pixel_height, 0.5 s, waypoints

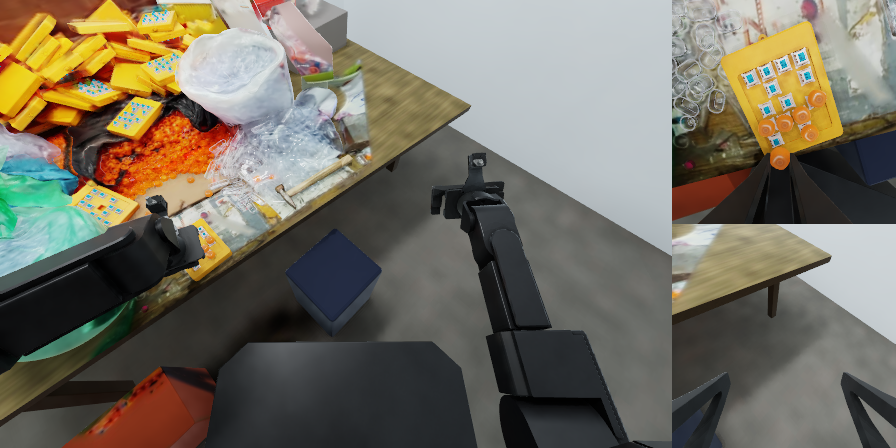R 296 513 388, 8 55 83, 99 -14 -1, 99. L -288 523 209, -8 98 20, 92 -1 40, 17. Base. Camera 584, 2 87 49, 100 -2 0

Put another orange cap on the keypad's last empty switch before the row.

R457189071 L192262051500500500495 B500500500
